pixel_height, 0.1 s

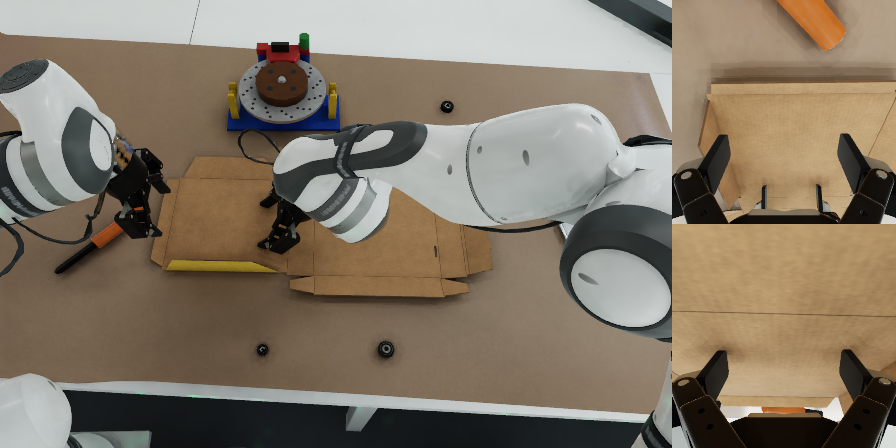R -113 829 454, -64 77 0, 2 1 -100, 87. L -287 768 442, 22 98 1, 1 -1 100, 87. Camera 837, 3 87 49, 100 -4 0

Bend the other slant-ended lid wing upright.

R264230000500499499499 L188199064498498492501
